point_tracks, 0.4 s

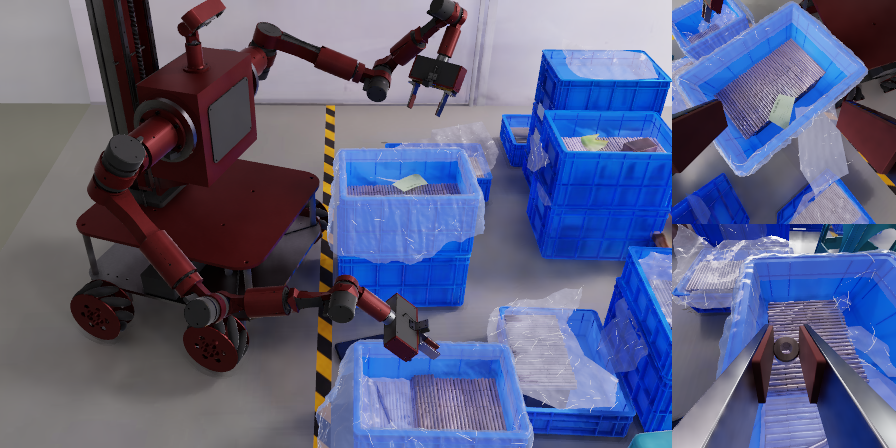R 239 311 1702, 75 58 31, -9 56 -82, 19. L 269 -353 2097, -34 93 10, -78 -34 52, 92. Camera 1463, 0 -83 -56
0: (397.9, 324.1, 1.664)
1: (432.8, 344.5, 1.718)
2: (433.3, 355.8, 1.685)
10: (438.6, 70.2, 2.086)
11: (409.1, 103.3, 2.127)
12: (440.4, 112.7, 2.068)

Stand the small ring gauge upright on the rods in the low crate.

0: (403.2, 359.6, 1.663)
1: (438.3, 382.4, 1.707)
2: (438.4, 388.5, 1.690)
10: (438.4, 70.6, 2.084)
11: (408.8, 103.7, 2.125)
12: (440.1, 113.2, 2.067)
